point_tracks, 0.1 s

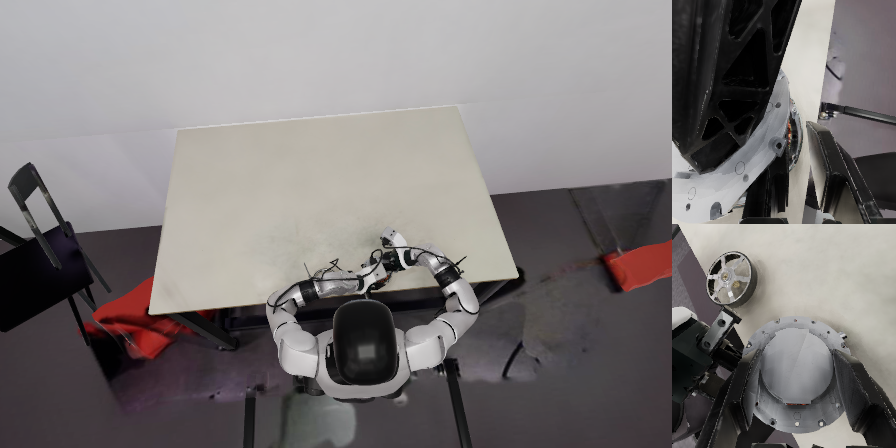R 136 124 1123, -74 21 64, 48 -50 72, 57. L 146 185 1123, 74 10 67, 31 83 -47, 14. Camera 1114, -2 -48 -88
0: (411.8, 257.1, 1.047)
1: (373.9, 270.1, 1.096)
2: (383.4, 256.1, 1.151)
10: (355.5, 282.7, 1.043)
11: (384.0, 287.1, 1.115)
12: (380.1, 277.5, 1.130)

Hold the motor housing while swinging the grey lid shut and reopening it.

0: (411.7, 257.7, 1.046)
1: (372.8, 271.6, 1.091)
2: (383.9, 255.0, 1.155)
10: (355.6, 283.1, 1.044)
11: (383.1, 285.9, 1.120)
12: (380.8, 280.3, 1.129)
